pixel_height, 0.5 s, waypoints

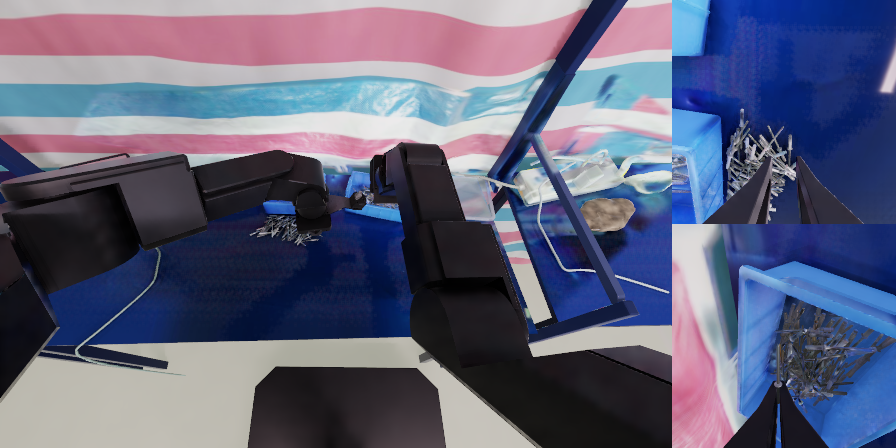R 95 571 430, -12 89 44, 0 45 -90, 2. L -50 576 322, 1 100 1, 13 1 -99, 18. Base. Camera 623, -1 87 50, 100 1 0

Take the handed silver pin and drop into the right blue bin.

R379187052500500500498 L317232031499500500501 B500500500
